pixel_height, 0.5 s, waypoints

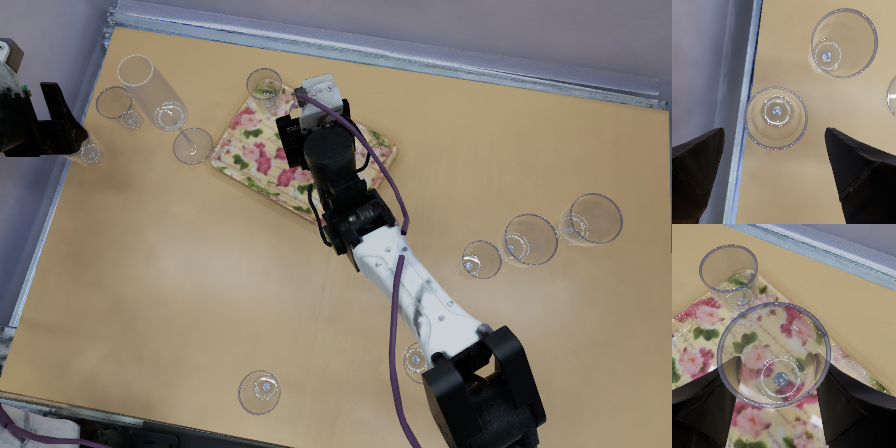R -40 653 333, -28 31 91, 96 -1 29, 58. L -455 638 315, 0 73 68, 100 0 0, 82. Camera 757, 0 97 24, 100 0 0

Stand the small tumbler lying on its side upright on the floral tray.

R302108118513495505483 L053131118500500500501
